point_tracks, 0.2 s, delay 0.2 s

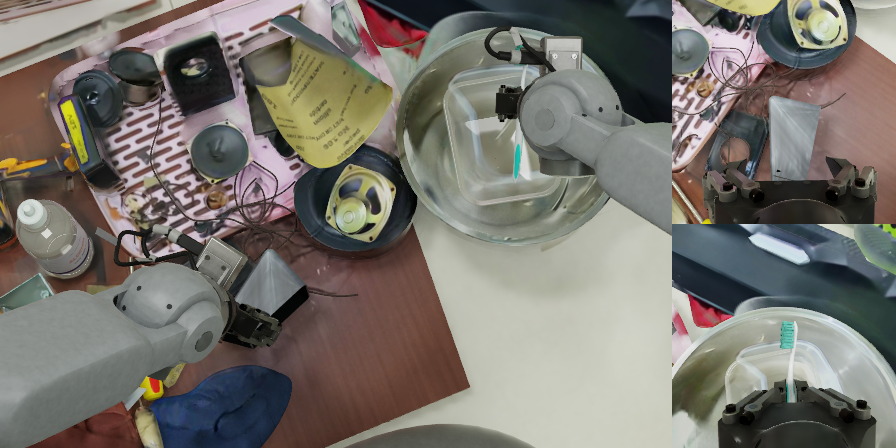R 234 -161 1338, 0 -19 98, 100 0 0, 8. L -115 100 1294, 14 4 99, 85 51 -15, 88. Camera 1365, 0 -27 -96
0: (538.0, 104.8, 1.220)
1: (509.4, 97.5, 1.338)
2: (531.2, 97.4, 1.338)
10: (217.1, 308.6, 1.176)
11: (278.9, 328.1, 1.286)
12: (205.6, 282.5, 1.302)

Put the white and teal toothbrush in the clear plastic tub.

0: (537.4, 117.5, 1.261)
1: (512.5, 109.7, 1.379)
2: (528.4, 109.7, 1.379)
10: (218.6, 310.0, 1.176)
11: (280.6, 329.8, 1.287)
12: (207.1, 283.8, 1.303)
